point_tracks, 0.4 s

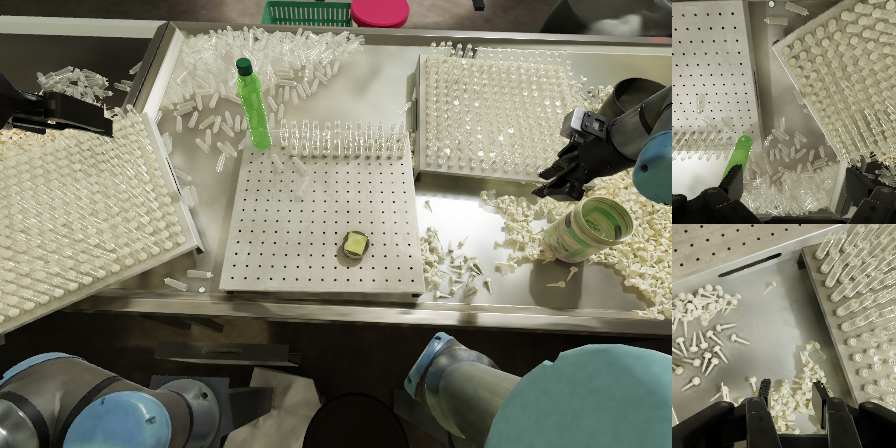R 413 -80 635, -14 26 96, 43 -85 30, 38. L -349 -129 432, 3 -5 100, -100 -3 3, 87. Camera 747, 1 -43 -90
0: (600.6, 155.3, 0.520)
1: (541.1, 195.8, 0.626)
2: (548.1, 171.8, 0.643)
10: (-25.7, 97.2, 0.313)
11: (38.2, 127.0, 0.434)
12: (116.2, 129.0, 0.431)

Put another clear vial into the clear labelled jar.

0: (515.8, 157.1, 0.553)
1: (464.5, 186.5, 0.661)
2: (477.3, 165.3, 0.675)
